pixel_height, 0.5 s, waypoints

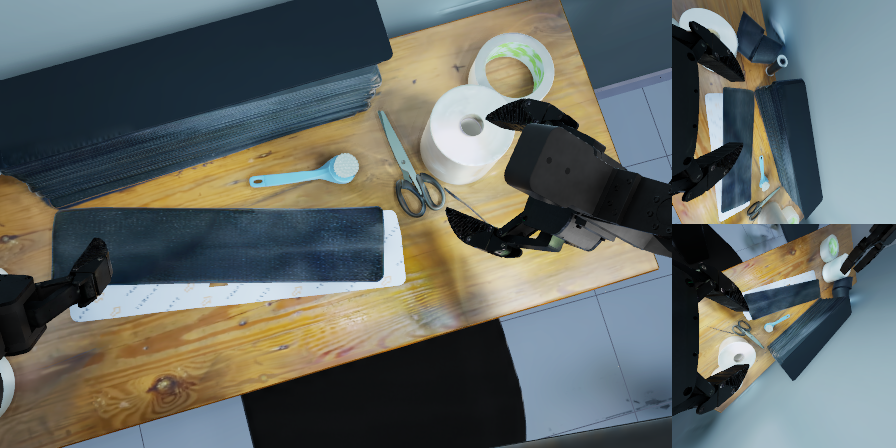R 138 658 165, -51 77 39, 39 -20 90, 94. L -299 688 90, 4 81 59, 100 -6 1, 105. Camera 875, 0 99 16, 100 0 0

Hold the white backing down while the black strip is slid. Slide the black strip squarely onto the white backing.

R418205186499481490499 L066231159492502496500
